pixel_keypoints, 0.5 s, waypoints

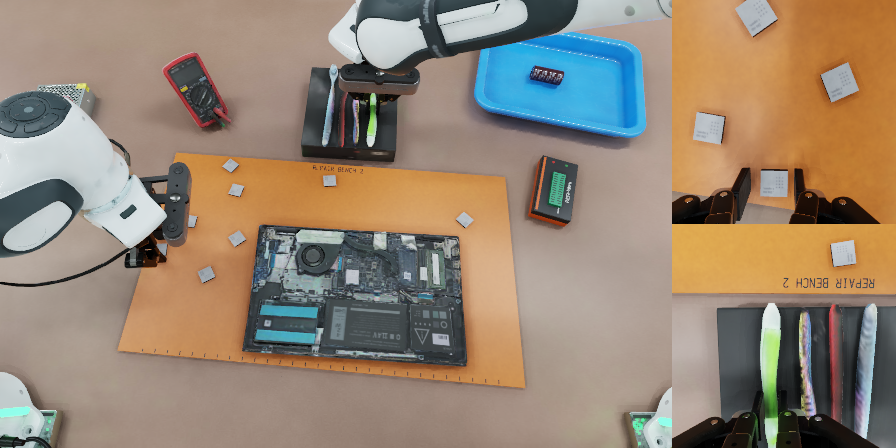R 70 -224 828, 0 44 90, -100 -5 2, 14. L -306 40 750, 0 44 90, 7 90 -43, 40. Camera 709, 0 -43 -90

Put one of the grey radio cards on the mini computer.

R542252506542325506531323506 L294488496321561495326509498
